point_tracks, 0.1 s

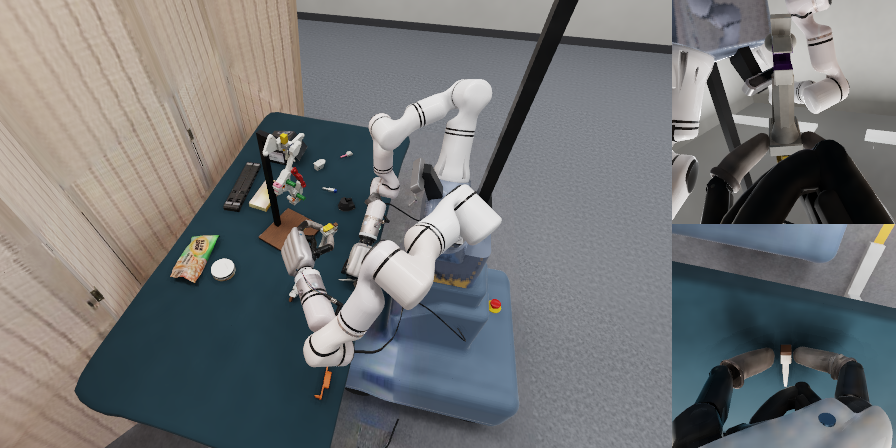R 63 182 1216, -28 60 74, -5 77 -64, 17, tips 14 96 115, 4 116 149, -8 77 94, -25 82 78, -43 76 77. L -25 21 913, 71 -56 42, -70 -63 33, 24, tips 18 95 116, 44 117 141, 34 76 79, 51 74 70, 61 81 51. Camera 1053, 0 -64 -76
0: (368.0, 259.9, 1.126)
1: (355.4, 274.6, 1.228)
2: (355.2, 284.2, 1.204)
3: (0.014, 0.096, 0.115)
4: (0.004, 0.116, 0.149)
5: (-0.008, 0.077, 0.094)
6: (-0.025, 0.082, 0.078)
7: (-0.043, 0.076, 0.077)
10: (288.6, 262.3, 0.862)
11: (319.5, 227.0, 0.920)
12: (332.0, 238.5, 0.905)
13: (0.018, 0.095, 0.116)
14: (0.044, 0.117, 0.141)
15: (0.034, 0.076, 0.079)
16: (0.051, 0.074, 0.070)
17: (0.061, 0.081, 0.051)

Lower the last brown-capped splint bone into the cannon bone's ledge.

0: (368.3, 260.4, 1.127)
1: (355.6, 275.4, 1.227)
2: (355.5, 284.3, 1.206)
3: (0.014, 0.096, 0.114)
10: (288.6, 262.3, 0.862)
11: (322.9, 230.1, 0.916)
12: (328.6, 235.3, 0.909)
13: (0.019, 0.095, 0.116)
